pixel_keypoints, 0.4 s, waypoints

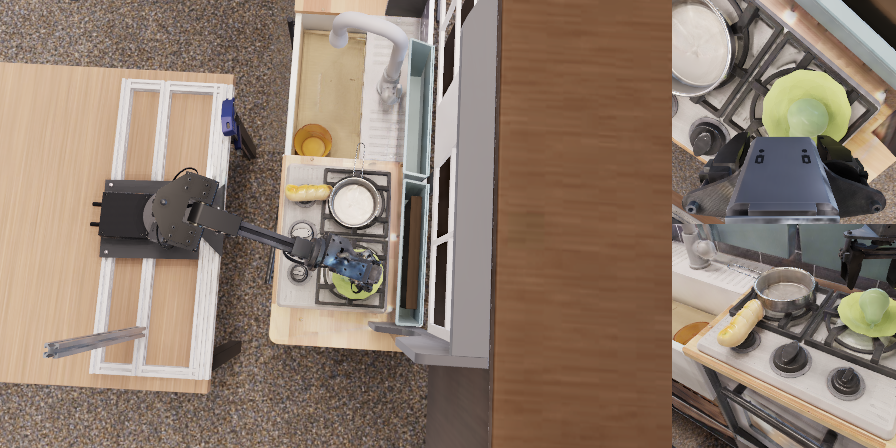R 28 79 934, -6 5 100, 56 83 -1, 55. Camera 1033, 0 -13 -99

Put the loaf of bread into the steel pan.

R476456518475440519481503511
